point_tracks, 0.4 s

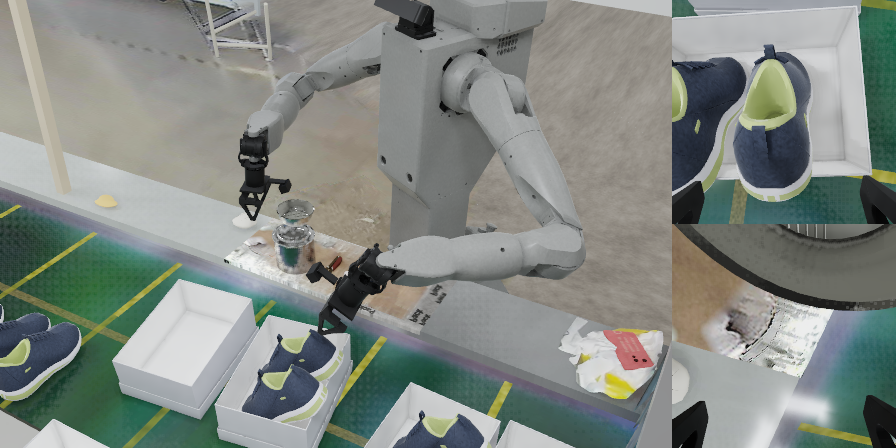R -236 -44 2155, -2 84 54, -16 53 -83, 89. L -15 212 1647, -49 60 64, 36 -53 77, 89. Camera 1351, 0 -83 -56
0: (254.7, 173.6, 2.091)
1: (260.9, 200.1, 2.200)
2: (251.5, 218.9, 2.109)
10: (356.0, 288.9, 1.571)
11: (338.0, 303.0, 1.690)
12: (320.2, 333.2, 1.605)

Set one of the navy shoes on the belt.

0: (254.6, 173.5, 2.091)
1: (260.9, 200.1, 2.200)
2: (251.5, 218.8, 2.109)
10: (350.1, 300.1, 1.587)
11: (333.0, 313.7, 1.705)
12: (315.5, 344.4, 1.621)
